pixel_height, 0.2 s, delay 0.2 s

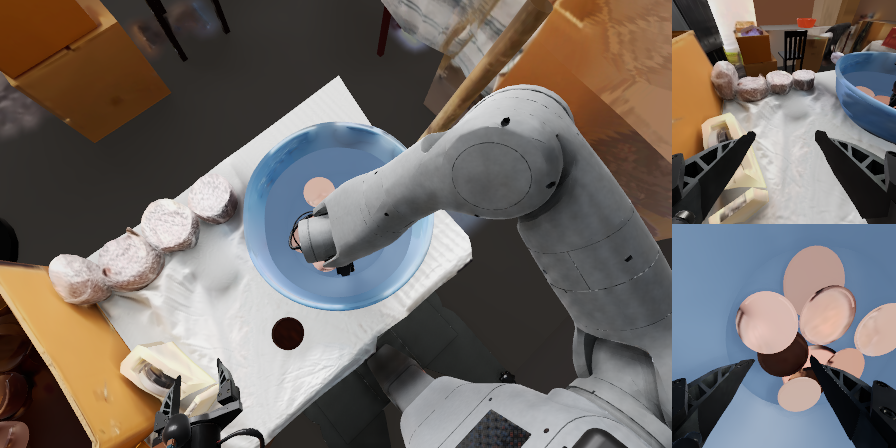R 15 796 160, 10 99 13, -19 -11 98, 81. L -263 663 -113, -32 59 74, 91 -1 40, 82. Camera 831, 0 97 26, 100 0 0

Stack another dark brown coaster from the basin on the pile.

R342245033495495498501
